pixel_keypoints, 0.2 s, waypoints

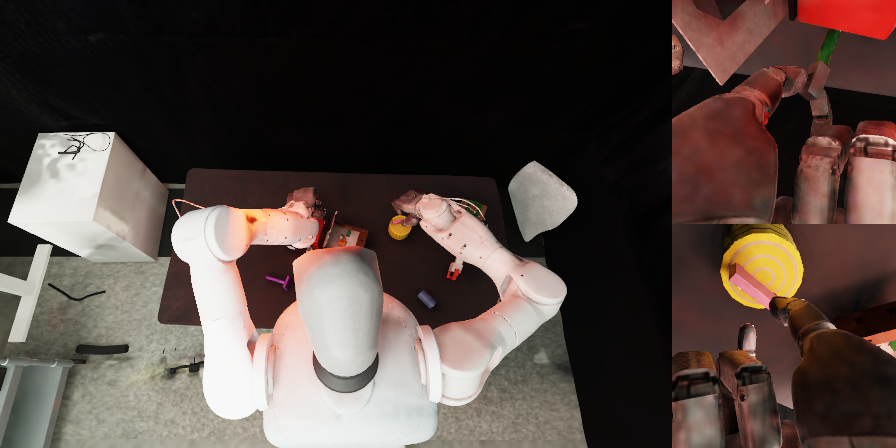R 225 -24 1259, 0 39 92, 21 90 -38, 23, tips -51 -77 196, -48 -108 196, -28 -77 96, -8 -81 90, 9 -89 81. L -49 -58 1208, 31 22 92, -51 -78 36, 10, tips -47 84 191, -48 102 191, -29 79 95, -10 81 92, 9 88 82. Camera 1248, 0 -38 -92

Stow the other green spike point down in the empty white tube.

R571466499563479501567500498t500499500i500501500 L471463518484475515486481518t500500500i500500500
